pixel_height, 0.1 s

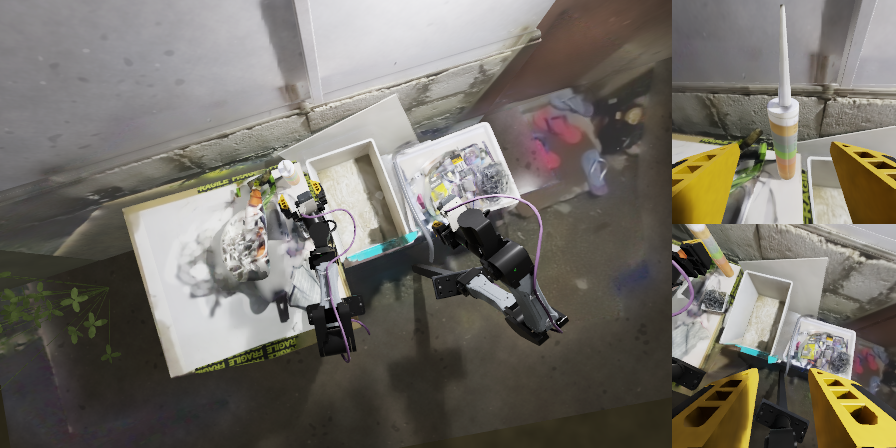R 295 1019 67, -30 84 46, 80 -4 60, 45. L -117 1165 162, -45 14 88, 89 3 45, 88. Camera 1367, 0 100 5, 100 0 0

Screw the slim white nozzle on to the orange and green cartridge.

done
